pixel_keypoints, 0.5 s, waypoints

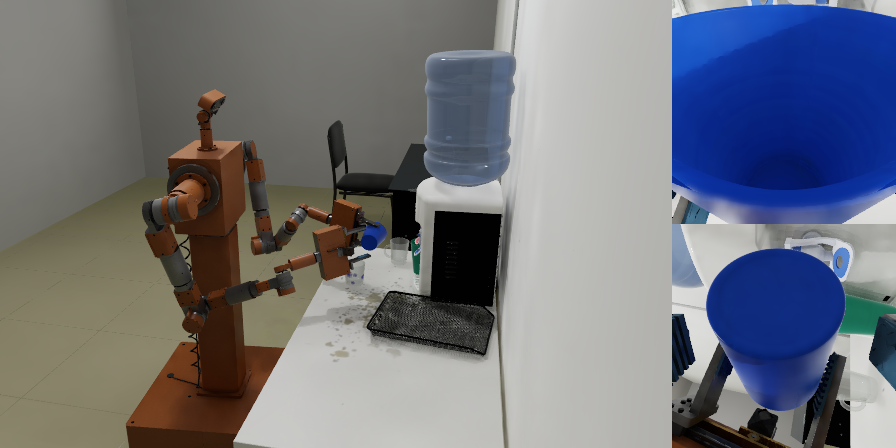R 90 61 1953, 90 -26 34, 18 95 27, 85. L 124 41 2000, 82 32 -47, 16 -92 -35, 71. Base. Camera 922, 0 -94 -34

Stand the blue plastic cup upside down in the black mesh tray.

R499540504530505504535545503 L507501500539501501534534499
